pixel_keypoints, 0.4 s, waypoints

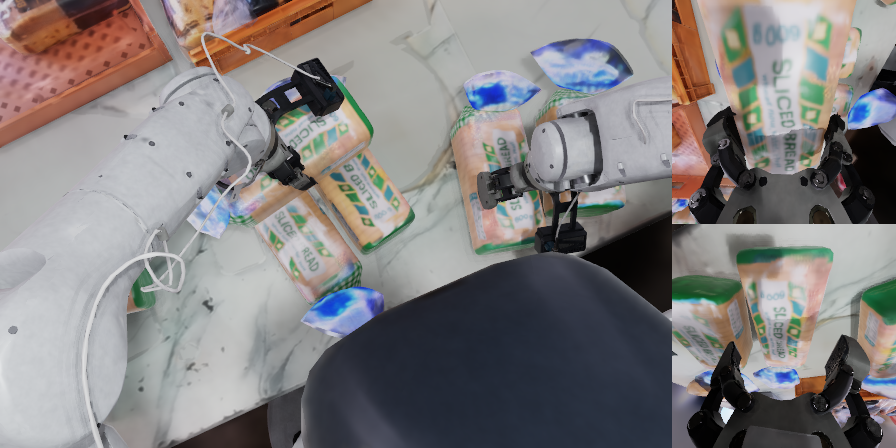R 296 -57 949, -1 16 99, -98 17 -3, 119. L -72 -105 841, 24 -1 97, 56 81 -14, 108. Camera 1072, 0 -17 -99

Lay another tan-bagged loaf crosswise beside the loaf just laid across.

R690398557708416550627438550 L426389556473444551437365546
